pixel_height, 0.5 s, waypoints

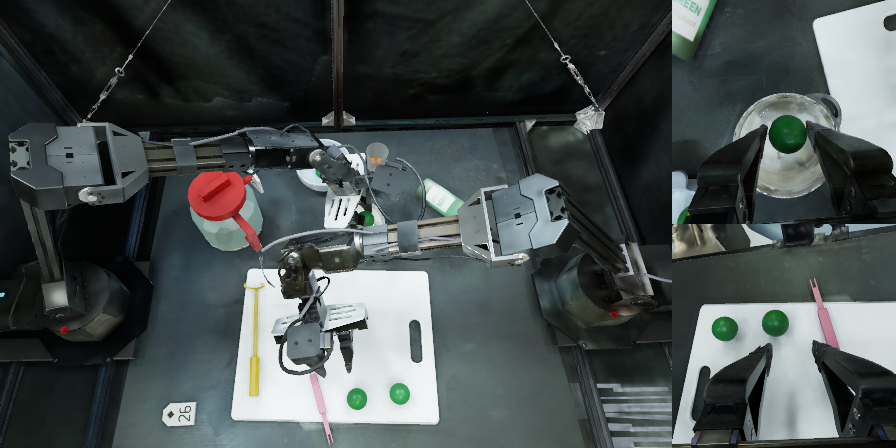R -8 737 94, 26 68 -69, -96 25 -12, 35. L 49 726 366, 45 89 -10, -24 1 -97, 35. Camera 811, -1 90 44, 100 1 0

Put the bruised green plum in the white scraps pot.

R319376066482488517499 L366219085500500500496
